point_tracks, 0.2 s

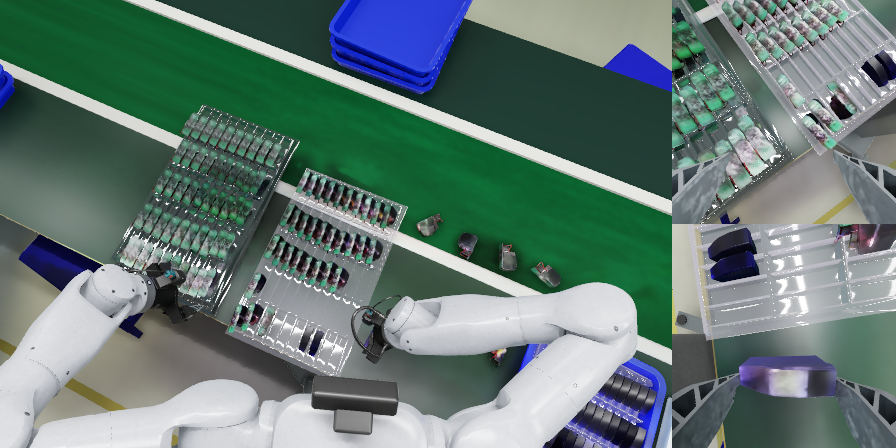R 97 275 1115, -22 31 93, 54 -75 38, 65. L -337 160 1060, 35 10 93, 55 79 -29, 82. Camera 1258, 1 -35 -94
0: (392.0, 332.8, 1.003)
1: (366.7, 352.1, 1.099)
2: (384.5, 322.5, 1.131)
10: (152.9, 295.5, 0.949)
11: (200.4, 311.7, 1.046)
12: (180.4, 275.1, 1.075)

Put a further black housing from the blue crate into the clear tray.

0: (354.5, 340.9, 0.998)
1: (341.9, 355.7, 1.103)
2: (354.5, 329.4, 1.123)
10: (152.9, 295.5, 0.949)
11: (200.4, 311.8, 1.046)
12: (180.3, 275.0, 1.075)
